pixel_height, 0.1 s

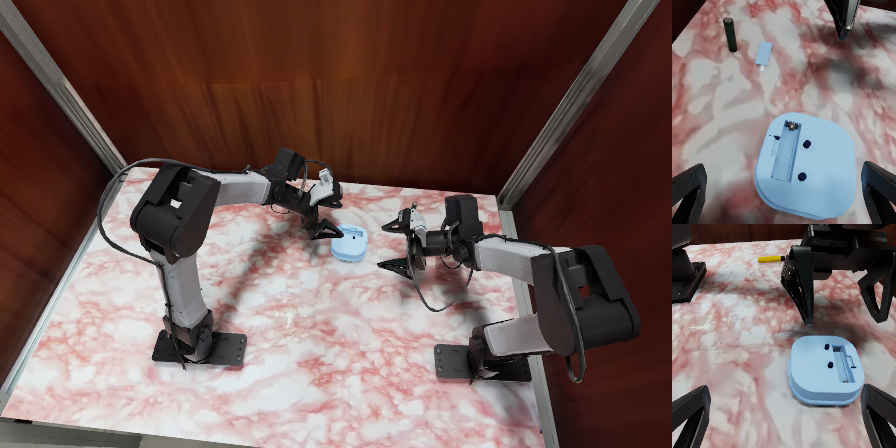R 114 732 411, -92 35 14, 16 2 99, 97. L 4 762 508, 83 56 -6, 2 -14 -99, 97. Camera 849, 0 84 54, 100 0 0

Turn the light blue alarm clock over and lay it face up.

R386246117500500500501 L332224081509512483501
